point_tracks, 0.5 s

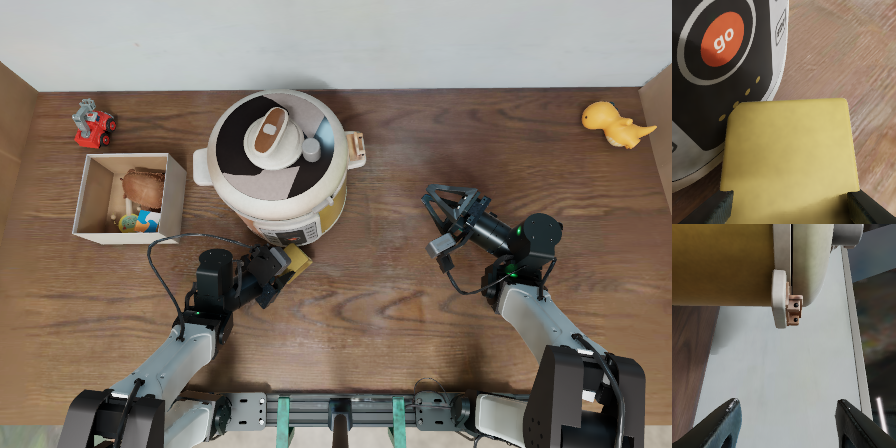R 173 -53 683, -79 -57 22, -3 -31 -95, 46. L -111 90 812, 62 -32 72, 66 71 -25, 46. Camera 858, -1 -27 -96
0: (488.8, 233.0, 0.657)
1: (427.3, 201.8, 0.714)
2: (434.8, 187.8, 0.652)
10: (240.6, 290.5, 0.726)
11: (294.4, 276.9, 0.804)
12: (275.4, 254.4, 0.820)

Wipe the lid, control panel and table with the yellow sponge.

0: (488.8, 232.8, 0.657)
1: (427.2, 201.7, 0.715)
2: (434.9, 187.6, 0.652)
10: (246.7, 307.4, 0.705)
11: (294.4, 283.1, 0.793)
12: (274.1, 267.7, 0.805)
